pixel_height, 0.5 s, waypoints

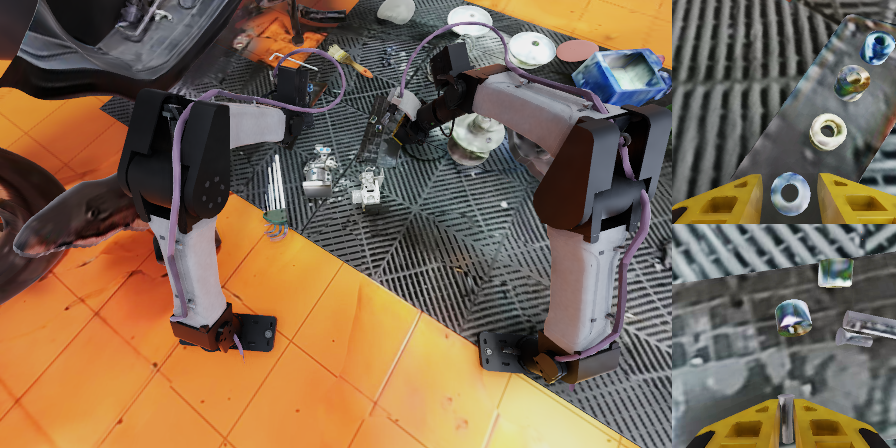R 146 542 428, -53 82 22, 39 1 92, 7. L -137 542 504, -14 66 74, 98 0 18, 28. Camera 565, -3 95 31, 100 3 0

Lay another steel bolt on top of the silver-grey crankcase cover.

R418101117515503502493 L293100064506504501499
